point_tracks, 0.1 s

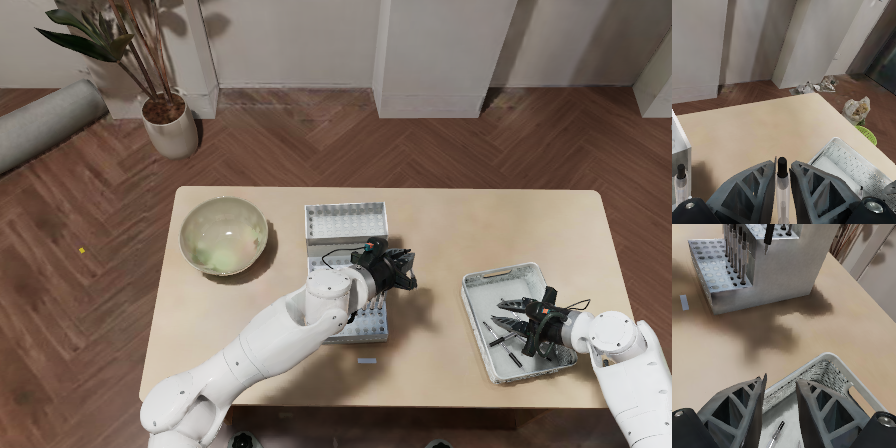R 351 192 1191, -60 -7 79, 43 -87 25, 21. L 146 67 1138, 66 -29 70, 75 34 -57, 9. Camera 1300, 0 -50 -87
0: (548.2, 324.3, 1.096)
1: (494.3, 321.1, 1.186)
2: (501.1, 303.9, 1.196)
10: (371.2, 276.7, 1.054)
11: (412.4, 258.8, 1.130)
12: (400.8, 253.5, 1.146)

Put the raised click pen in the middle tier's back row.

0: (552.6, 324.9, 1.103)
1: (502.5, 325.5, 1.200)
2: (507.7, 307.6, 1.209)
10: (357.2, 270.5, 1.054)
11: (397.3, 252.2, 1.132)
12: (389.5, 248.3, 1.143)
